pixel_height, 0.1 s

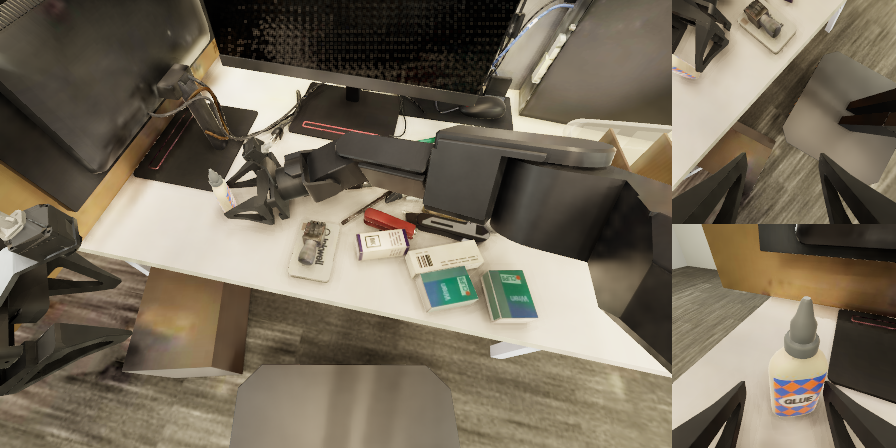R -178 426 297, -96 24 -15, -16 -2 99, 61. L -217 291 73, 43 87 24, 49 0 -87, 56. Base. Camera 461, 0 87 50, 100 0 0

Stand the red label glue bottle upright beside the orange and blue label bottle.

R254199030499502488501 L110309170500500500501
